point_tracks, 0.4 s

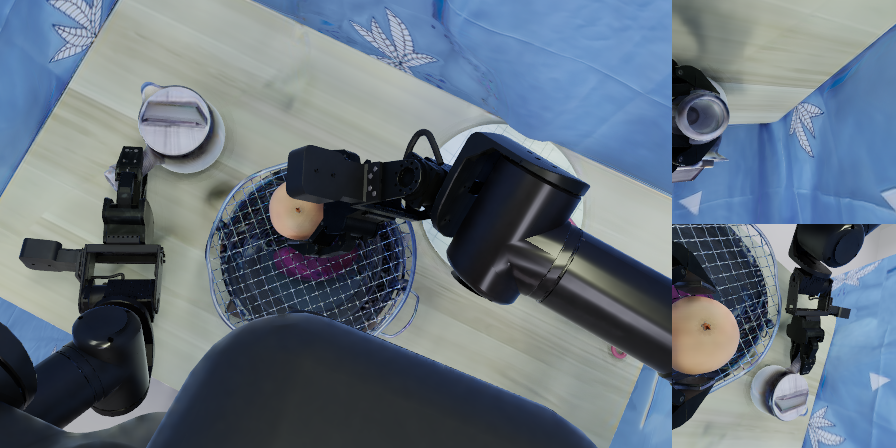R -46 -19 776, -68 8 73, 6 -98 17, 81. L -292 -91 919, -4 -91 42, 13 -42 -90, 33. Camera 965, 0 -17 -99
0: (368.7, 197.4, 0.689)
1: (295.6, 249.4, 0.768)
2: (301.3, 168.4, 0.785)
10: (126.6, 237.1, 0.868)
11: (131.8, 152.1, 0.895)
12: (137.5, 170.6, 0.943)

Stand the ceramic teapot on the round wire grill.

0: (373.4, 194.9, 0.676)
1: (298.5, 249.9, 0.755)
2: (304.4, 164.1, 0.773)
10: (103.2, 234.4, 0.791)
11: (120.6, 145.6, 0.826)
12: (124.0, 157.0, 0.854)
